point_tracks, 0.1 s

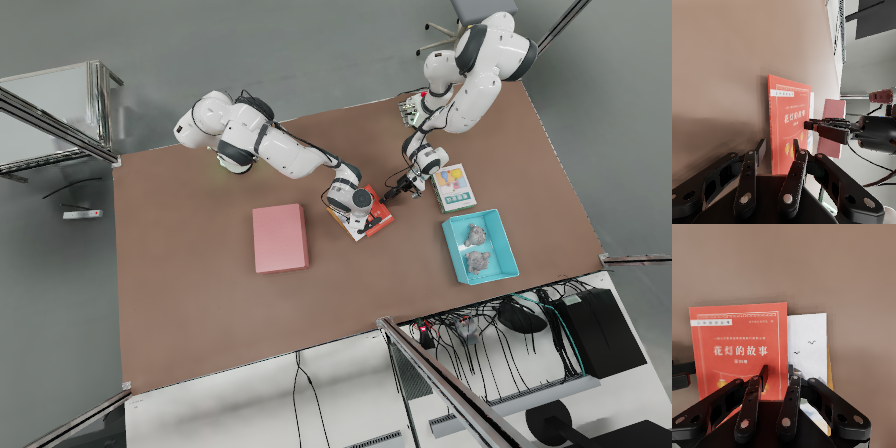R 113 -33 1168, 6 17 98, -83 55 -4, 34. L 240 -119 1182, -70 57 44, -46 12 -88, 45. Camera 1167, 0 -20 -98
0: (359.1, 212.6, 1.050)
1: (362.5, 214.7, 1.170)
2: (353.7, 220.5, 1.167)
10: (401.7, 186.1, 1.129)
11: (380.7, 201.1, 1.153)
12: (384.3, 200.7, 1.210)

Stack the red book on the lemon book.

0: (358.9, 212.8, 1.053)
1: (362.5, 214.8, 1.173)
2: (353.7, 220.7, 1.170)
10: (397.6, 189.0, 1.128)
11: (376.7, 204.0, 1.153)
12: (380.4, 203.4, 1.210)
